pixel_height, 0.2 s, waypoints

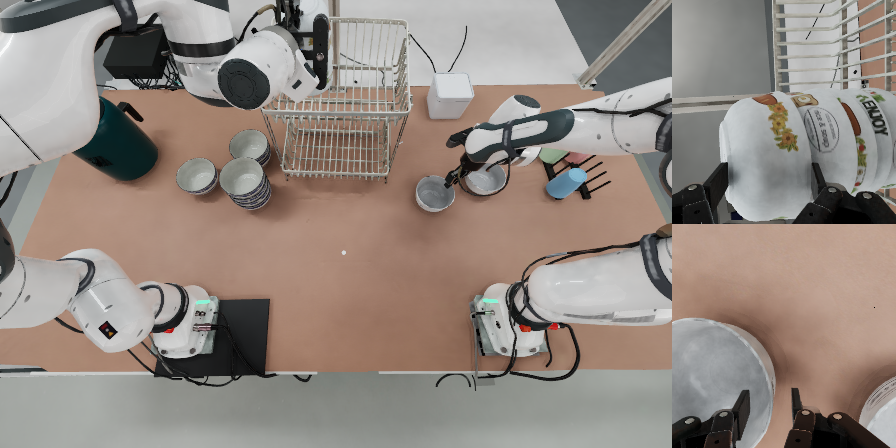R 419 865 491, -17 98 -10, 84 19 51, 39. L -93 415 643, 12 39 91, -7 92 -39, 73. Camera 936, -1 93 36, 100 2 0

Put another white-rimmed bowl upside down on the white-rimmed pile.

R449183062499500501501 L299038515499502498460
